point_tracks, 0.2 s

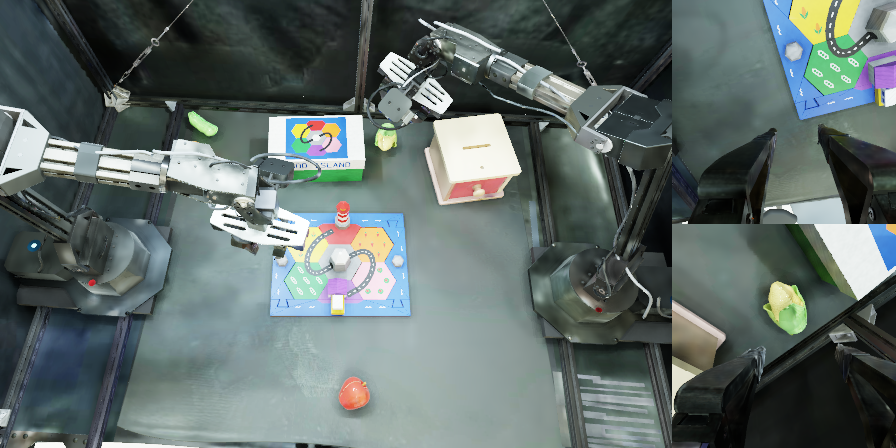R 132 -239 937, -23 32 92, -78 -62 2, 55. L -122 49 782, -1 42 91, 97 23 -9, 31. Camera 890, 1 -41 -91
0: (421.9, 74.2, 0.826)
1: (412.8, 121.0, 0.936)
2: (384.7, 98.9, 0.938)
10: (255.8, 223.3, 0.673)
11: (280.4, 255.3, 0.779)
12: (252.4, 248.5, 0.784)

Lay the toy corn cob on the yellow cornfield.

0: (413.7, 72.9, 0.833)
1: (407.8, 119.1, 0.943)
2: (377.3, 100.0, 0.943)
10: (255.7, 223.2, 0.672)
11: (280.8, 255.3, 0.779)
12: (252.1, 248.4, 0.784)
